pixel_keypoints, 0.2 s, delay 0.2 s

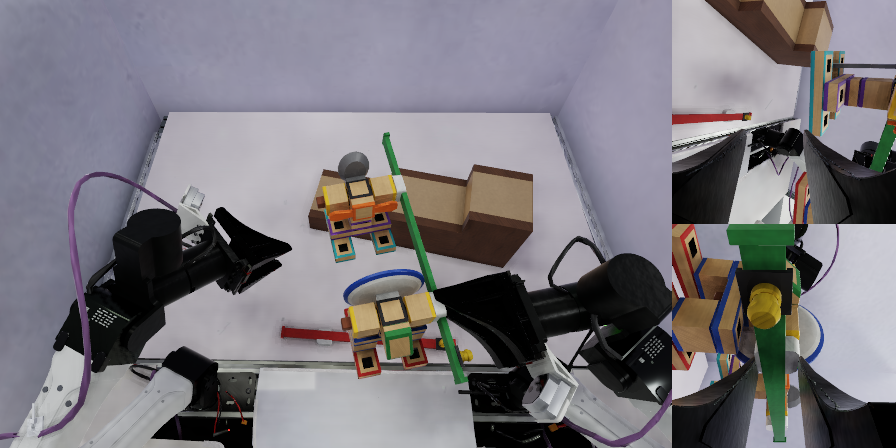R 131 99 492, -98 17 -10, 2 -45 -89, 30. L -94 46 623, 64 -34 69, 44 -57 -69, 45. Camera 836, -2 -51 -86

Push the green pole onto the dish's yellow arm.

R688591526597620506601613564 L375539525455483447453513461
